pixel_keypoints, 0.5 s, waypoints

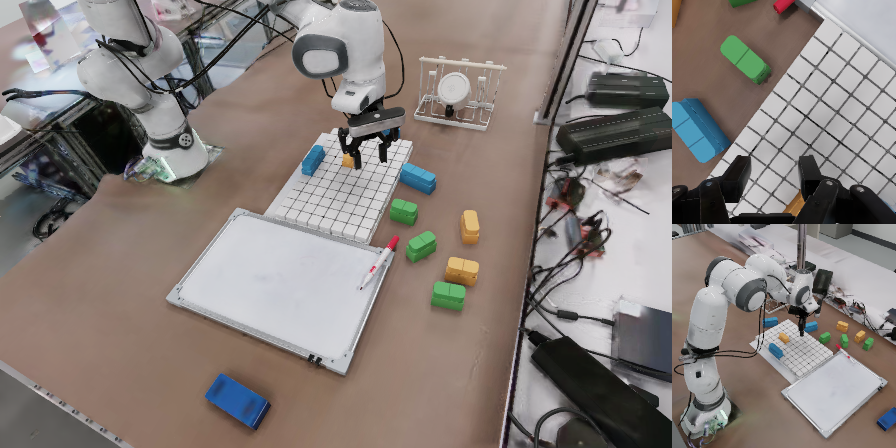R 87 -156 944, 13 67 73, -96 26 -7, 47. Camera 722, -11 -64 -76

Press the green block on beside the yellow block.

R565386415570436441557460412
